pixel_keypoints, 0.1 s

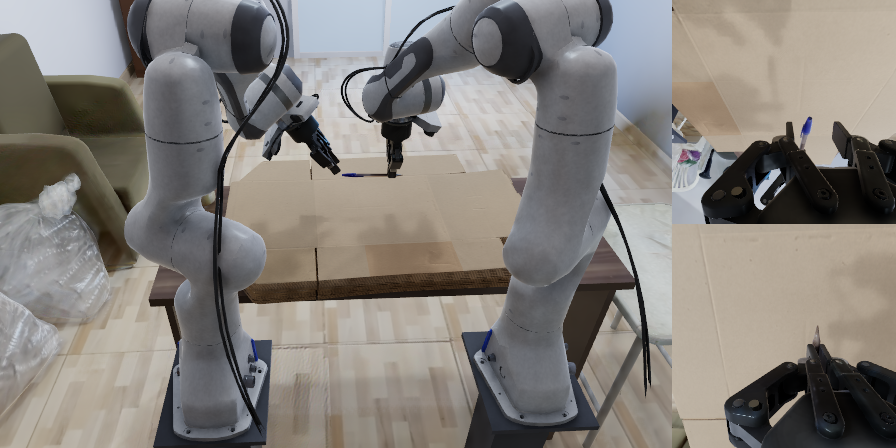R 148 -136 1402, -1 77 63, 4 63 -77, 7. L -3 -153 1381, 59 64 50, -5 -58 81, 45. Camera 895, 0 -80 -60

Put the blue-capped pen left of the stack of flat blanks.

R538366511536423506536429510 L487377519512417517514434523
